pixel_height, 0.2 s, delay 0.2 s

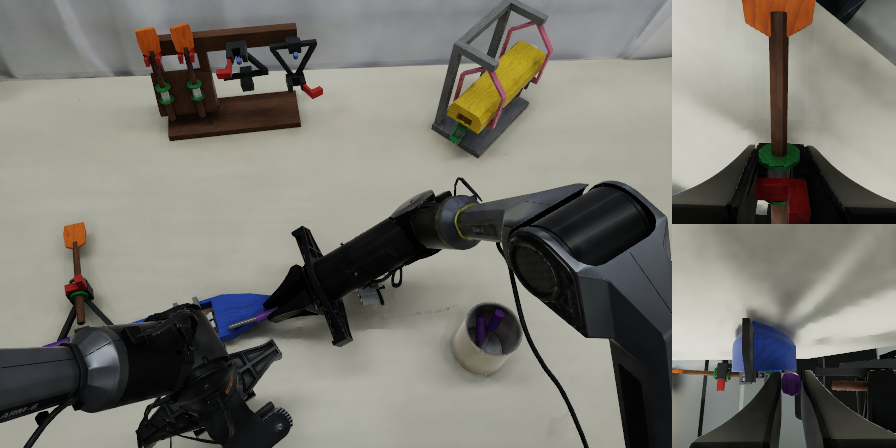R -65 666 275, -81 50 -29, 34 0 -94, 12. L -124 664 153, -3 100 5, -81 1 -59, 27. Camera 713, 1 85 52, 100 -2 0

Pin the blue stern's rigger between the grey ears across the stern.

R273309048500500500488 L219396047501501501489
